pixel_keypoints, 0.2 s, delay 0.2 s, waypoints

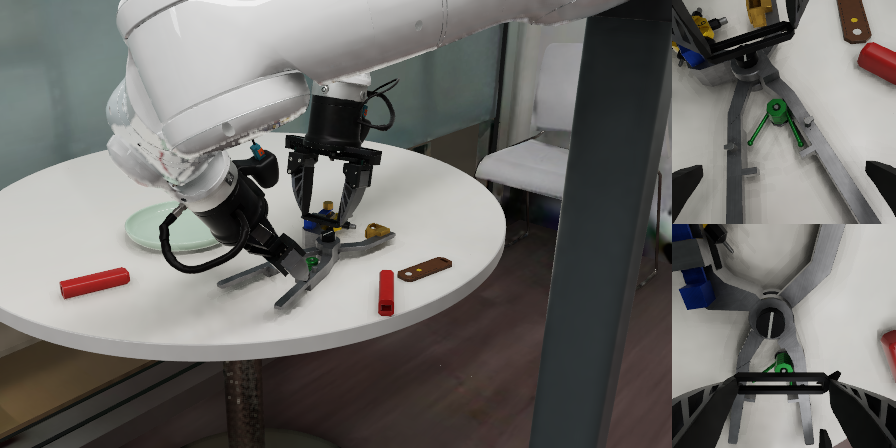R -18 -15 1013, -14 97 19, 83 22 -51, 63. L -80 43 954, 43 54 72, 62 40 -68, 106. Camera 465, 0 -92 -39

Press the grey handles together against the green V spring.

R470405475445529465471539485 L369525461463590488385551471
